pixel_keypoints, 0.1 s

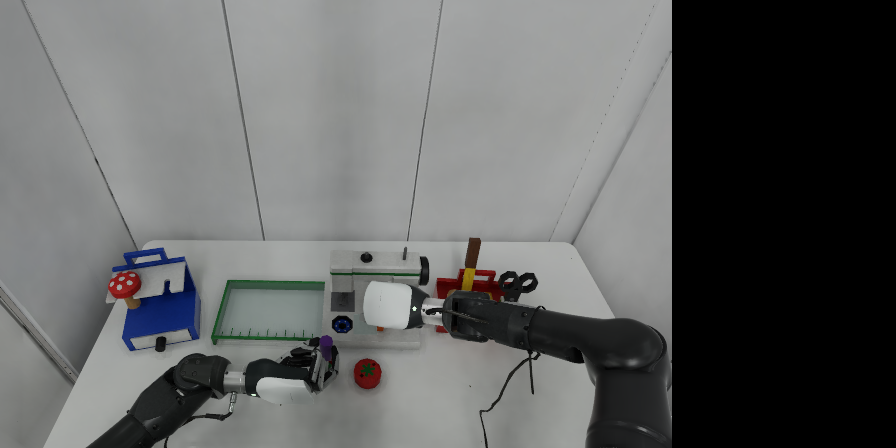R 101 203 902, 2 54 84, -100 -1 4, 29, tips -59 127 173, -54 180 166, -41 122 106, -59 127 97, -85 124 93. L -20 231 790, 53 -54 65, 84 38 -38, 23, tips -6 131 184, -6 174 180, 5 124 115, 24 130 113, 45 130 116. Camera 828, -1 -74 -67

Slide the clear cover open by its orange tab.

R551607500560640500533639500t500501500i500500500r500500500l500500500 L452748506494676510485668499t500500500i500499500
